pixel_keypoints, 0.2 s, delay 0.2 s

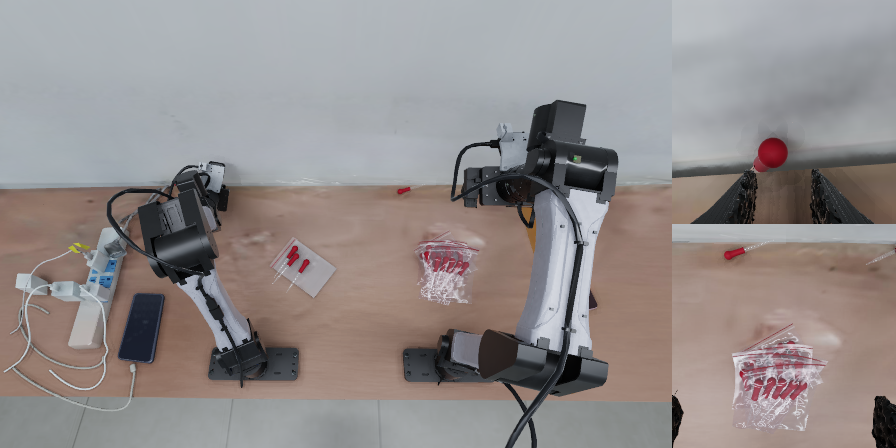R 293 -60 668, -1 3 100, 100 1 1, 94. L -354 -110 1009, -15 -47 87, 96 16 25, 30. Camera 859, -1 -48 -88

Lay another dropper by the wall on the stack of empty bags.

R686440500 L369462515387440513366434511
